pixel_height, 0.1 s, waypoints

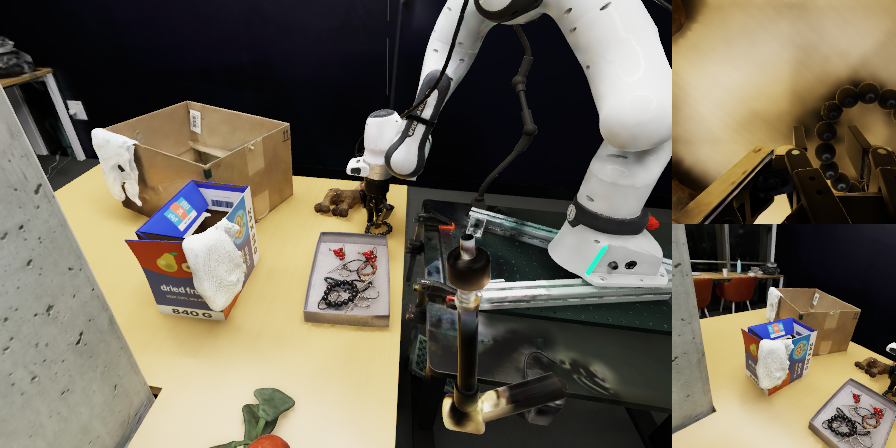R 120 667 973, 0 100 0, 53 0 -85, 35. Camera 683, 0 57 82, 100 0 0

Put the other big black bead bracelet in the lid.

R375222015500500500499
